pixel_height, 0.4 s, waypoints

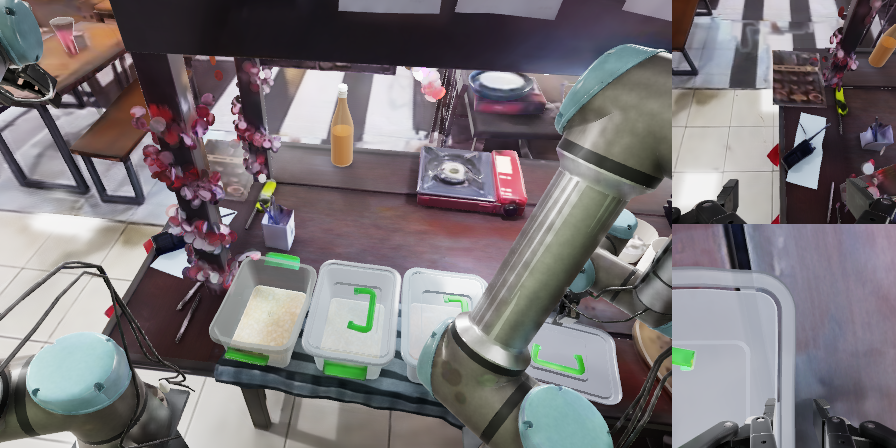R 531 878 602, 0 100 0, 31 0 95, 34. L -531 376 703, 8 88 47, 99 -2 -13, 88. Camera 899, 0 69 72, 100 0 0

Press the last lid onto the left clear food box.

R558315022500501500466
